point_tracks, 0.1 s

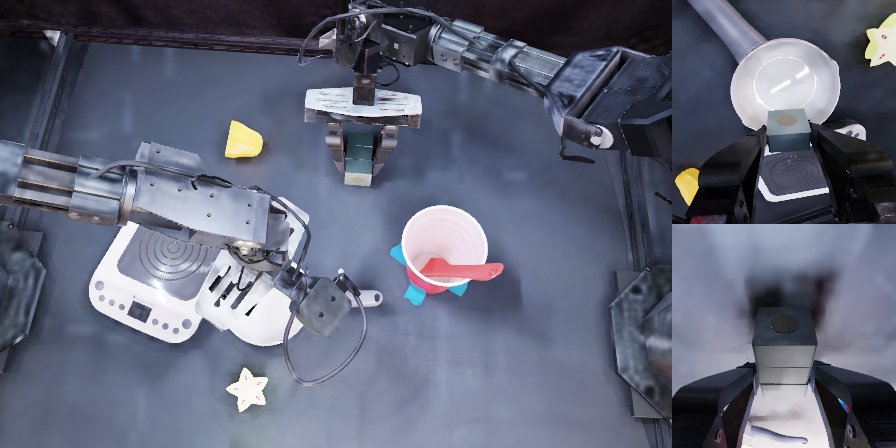R 32 -81 833, -3 73 68, 100 6 -2, 36. L -99 70 716, -10 34 94, -55 77 -33, 36. Camera 761, 2 -38 -92
0: (364.2, 91.1, 0.752)
1: (338.8, 165.4, 0.834)
2: (378.5, 167.8, 0.833)
10: (249.9, 252.8, 0.603)
11: (239.8, 300.2, 0.706)
12: (267.5, 263.2, 0.725)

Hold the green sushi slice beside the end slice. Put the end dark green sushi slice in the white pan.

0: (364.0, 91.2, 0.752)
1: (351.6, 166.2, 0.834)
2: (365.8, 167.0, 0.833)
10: (251.4, 259.8, 0.617)
11: (250.9, 293.6, 0.726)
12: (260.5, 280.6, 0.733)
